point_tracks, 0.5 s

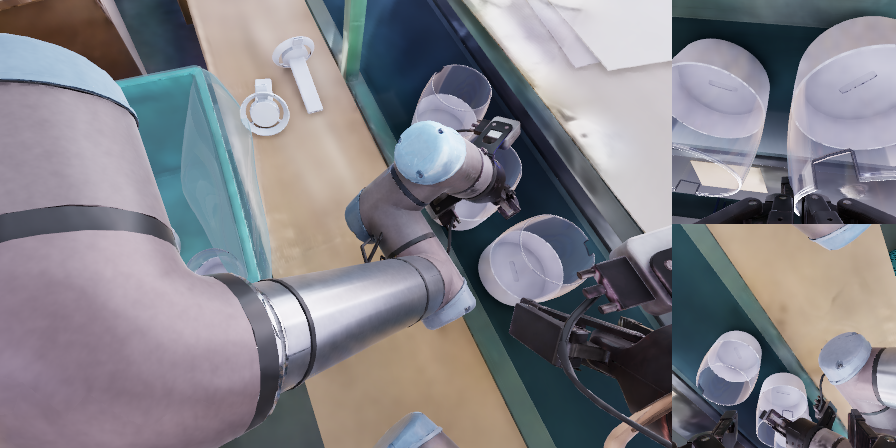R 221 89 332, 6 -6 100, -98 -20 4, 88. L 316 -60 654, 68 9 73, -37 -81 45, 7. Camera 740, 6 -41 -91
0: (690.3, 382.9, 0.212)
1: (627.5, 329.7, 0.329)
2: (513.0, 305.7, 0.334)
10: (481.1, 180.3, 0.566)
11: (501.4, 186.6, 0.659)
12: (509.7, 197.6, 0.648)

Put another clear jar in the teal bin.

0: (690.3, 382.9, 0.212)
1: (627.6, 329.7, 0.329)
2: (513.0, 305.7, 0.334)
10: (451.7, 165.0, 0.511)
11: (472.9, 169.7, 0.609)
12: (480.8, 177.7, 0.601)
